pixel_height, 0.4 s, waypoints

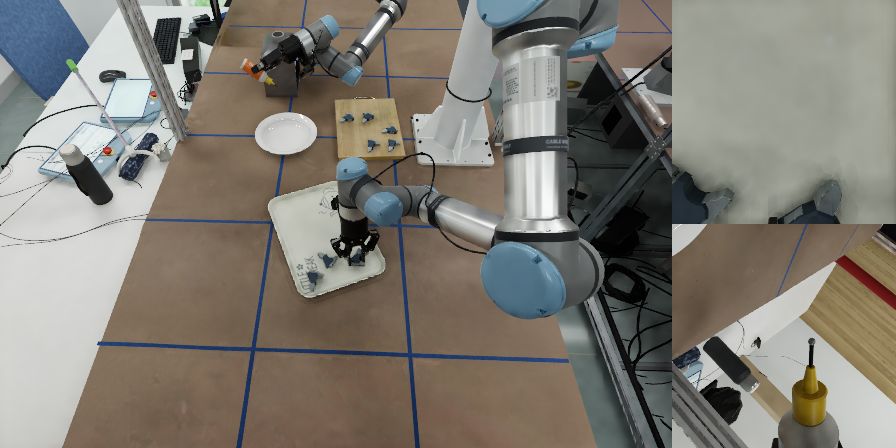R -263 746 1154, -78 16 -60, 32 -72 -61, 37. L 57 995 599, 6 97 -23, 97 0 25, 39. Camera 1015, 0 81 59, 100 0 0

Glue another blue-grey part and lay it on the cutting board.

R254071268500500500464 L355247070499501500462
